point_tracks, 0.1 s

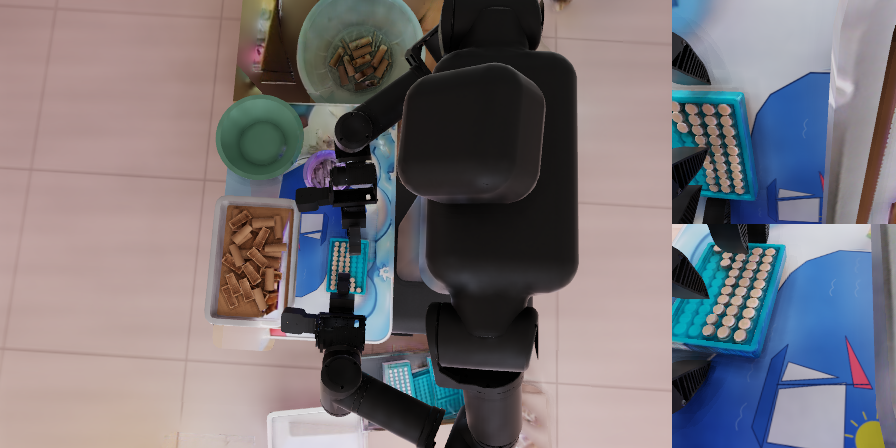R 42 45 1386, 3 64 77, -6 -76 64, 52. L 17 150 1364, 4 -35 94, 6 -94 -35, 53. Camera 1397, 0 -17 -99
0: (353.0, 209.9, 1.294)
1: (354.8, 255.0, 1.362)
2: (352.4, 231.3, 1.409)
10: (341.4, 312.5, 1.251)
11: (344.2, 273.6, 1.351)
12: (342.1, 301.4, 1.376)

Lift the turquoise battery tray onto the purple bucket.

0: (353.0, 210.4, 1.299)
1: (354.7, 255.0, 1.368)
2: (352.3, 231.6, 1.414)
10: (341.8, 312.3, 1.258)
11: (344.4, 273.8, 1.358)
12: (342.5, 301.2, 1.383)
